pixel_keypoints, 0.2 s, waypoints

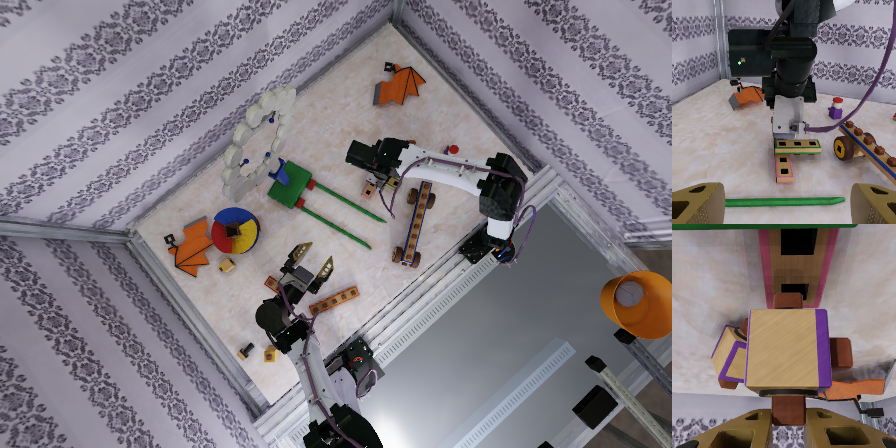R 171 -221 892, 28 -45 85, -88 -48 4, 13. L -41 71 728, 57 -81 11, 82 56 -12, 55. Camera 950, -1 -11 -99

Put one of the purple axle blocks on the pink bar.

R550406504558392504553388503 L455604500497557499470529500
